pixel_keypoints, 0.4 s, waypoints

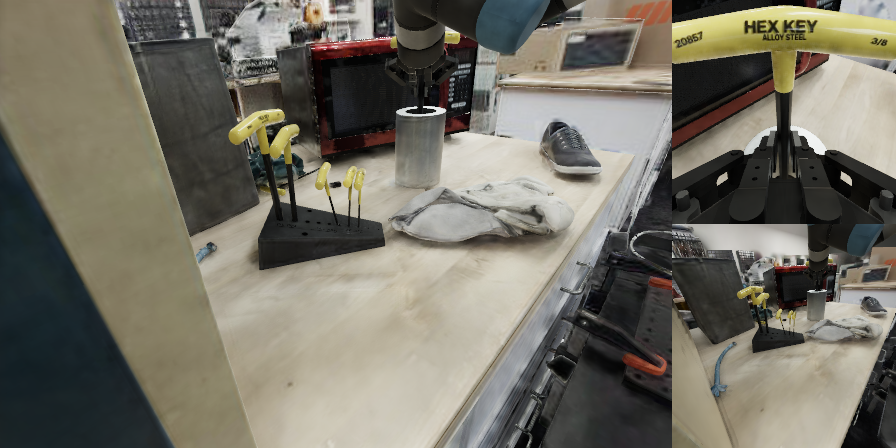R 170 -272 652, 25 19 95, 96 8 -27, 12. Camera 293, -7 -87 -49

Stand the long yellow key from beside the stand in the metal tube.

R584232499566297507603296491
